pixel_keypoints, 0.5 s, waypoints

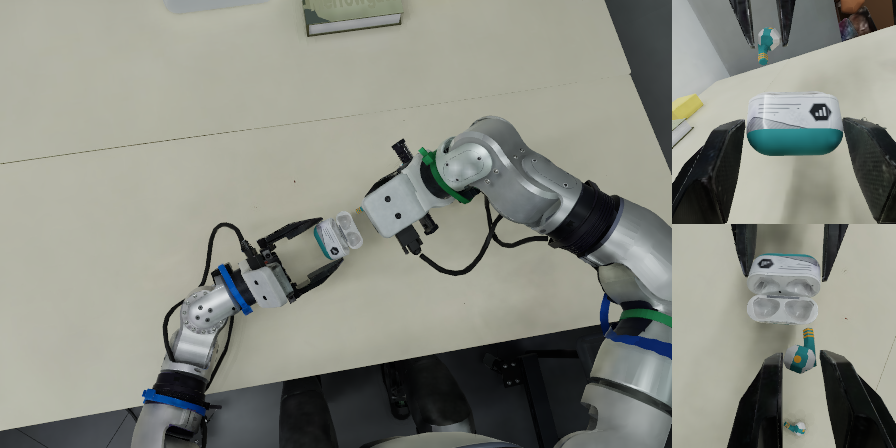R 50 -22 615, -54 28 80, -54 -84 -7, 18. L -14 25 649, 87 -48 14, 45 88 16, 53. Camera 747, 0 -25 -97

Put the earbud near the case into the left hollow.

R593435517534499514521468514 L409595500496544494486512505
